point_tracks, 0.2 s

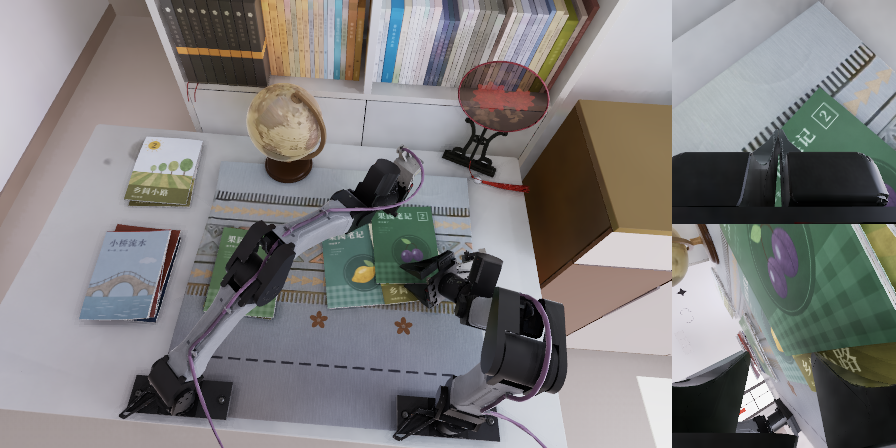R 176 125 1002, -54 -32 78, 25 82 51, 59. L 168 -71 1080, 62 -27 73, 70 62 -36, 0. Camera 966, 2 -50 -87
0: (446.0, 298.5, 0.909)
1: (406.2, 262.9, 0.982)
2: (411.6, 287.8, 1.023)
10: (375.2, 208.1, 0.992)
11: (403.6, 199.1, 1.076)
12: (397.8, 194.5, 1.084)

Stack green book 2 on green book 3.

0: (446.5, 297.5, 0.909)
1: (407.1, 261.9, 0.983)
2: (412.6, 286.9, 1.024)
10: (375.2, 208.9, 0.994)
11: (403.4, 199.8, 1.078)
12: (397.6, 195.3, 1.085)
